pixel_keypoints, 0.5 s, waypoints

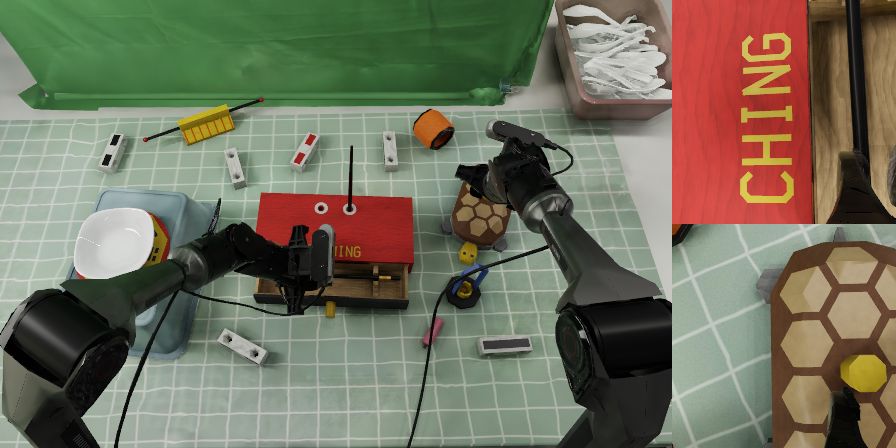R 273 -58 860, 17 6 98, 92 34 -17, 38. L -19 91 862, 59 25 77, -4 96 -29, 17. Camera 848, -2 -45 -89

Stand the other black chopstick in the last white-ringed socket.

R669435500640441500676460499 L446557509493591509494565507
